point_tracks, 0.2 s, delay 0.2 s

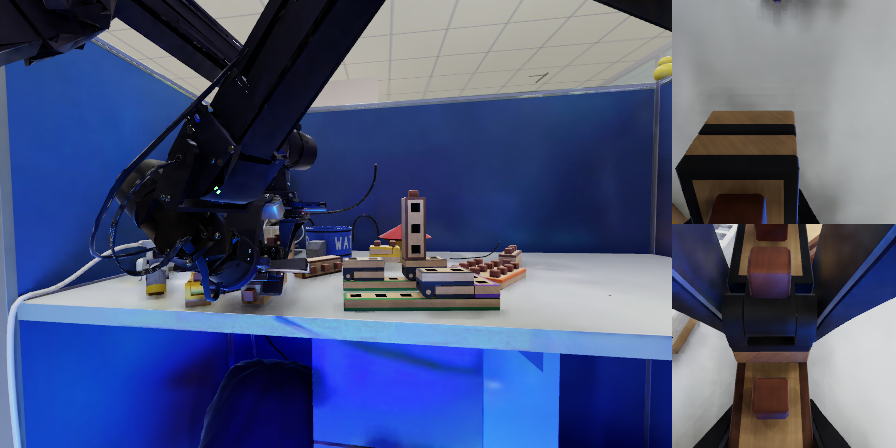R -104 85 441, 17 42 89, 98 -2 -18, 31. L -97 52 480, 2 100 5, 99 -1 -17, 31. Camera 124, -1 -100 -4
0: (221.6, 255.6, 0.334)
1: (246.6, 283.3, 0.446)
2: (280.6, 283.8, 0.437)
10: (270.8, 179.5, 0.474)
11: (289.2, 257.4, 0.476)
12: (257.8, 257.1, 0.485)

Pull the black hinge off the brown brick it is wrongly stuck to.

0: (224.6, 276.0, 0.328)
1: (251.0, 307.3, 0.433)
2: (276.8, 306.4, 0.428)
10: (268.5, 161.0, 0.471)
11: (285.7, 238.5, 0.481)
12: (262.8, 239.2, 0.487)
